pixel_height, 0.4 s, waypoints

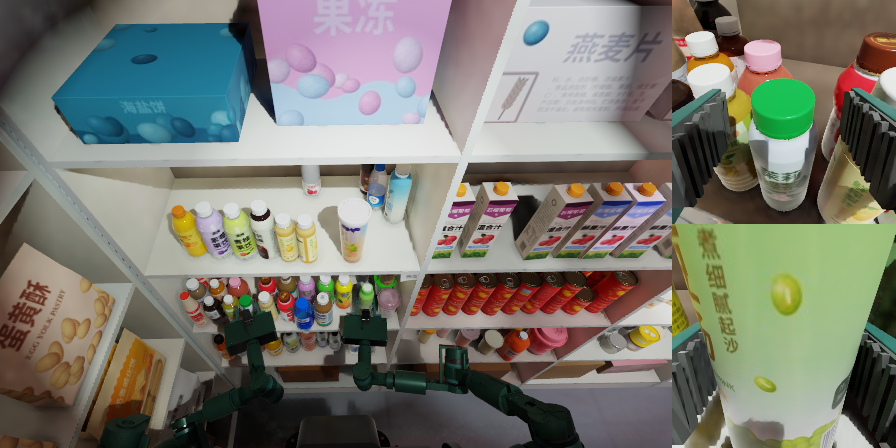R 107 1201 587, 7 13 99, 100 -1 -7, 54. L -305 1095 516, -32 35 88, 94 0 34, 55. Camera 1257, 0 78 62, 100 0 0

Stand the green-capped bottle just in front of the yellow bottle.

R366302069500500500462 L245300148500499500498
